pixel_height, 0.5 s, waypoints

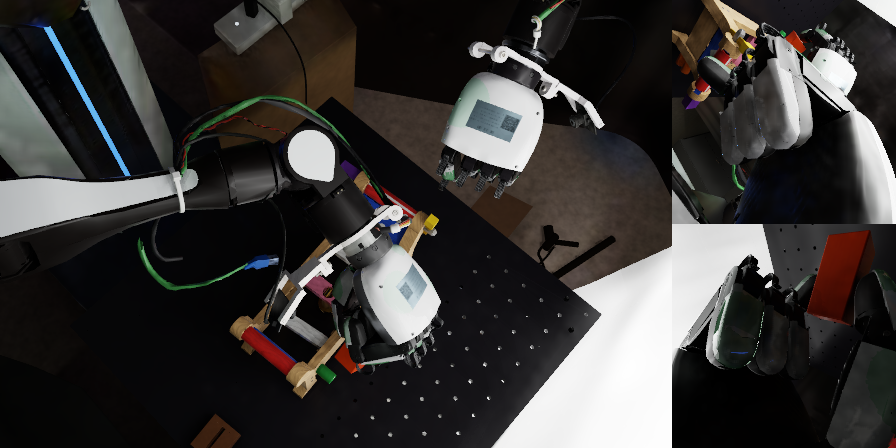R 33 808 209, 3 100 -2, -72 4 70, 27, tips 38 98 70, 40 45 75, 24 75 5, 40 72 -8, 55 70 -19. L 152 743 421, -33 92 23, -38 10 -92, 33, tips 17 -102 82, 18 -43 83, 14 -73 18, 31 -73 7, 48 -74 -3. Camera 913, 0 91 41, 100 0 0

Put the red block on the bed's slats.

R328306109476492526473t500500500m499500499l500500500 L463155170500500500505t500500500i500500500m500500500r500500500
